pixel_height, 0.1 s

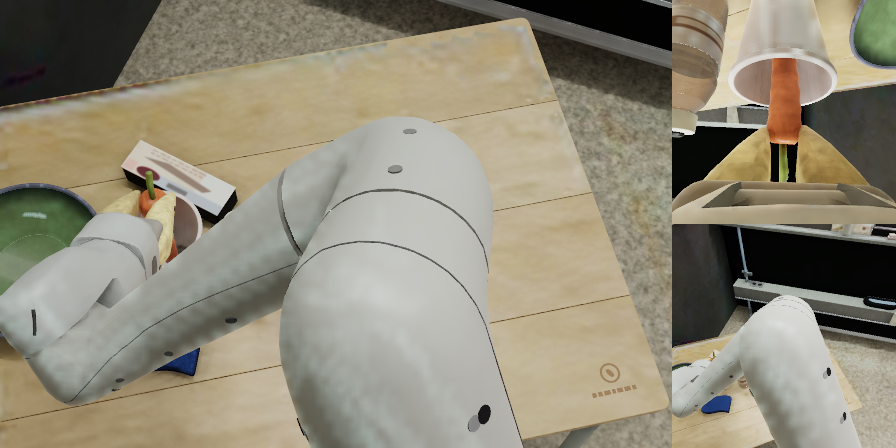R -207 901 446, 8 61 79, -99 -1 11, 31. Camera 1071, 0 91 42, 100 0 0

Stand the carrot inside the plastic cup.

R157217143499500499469
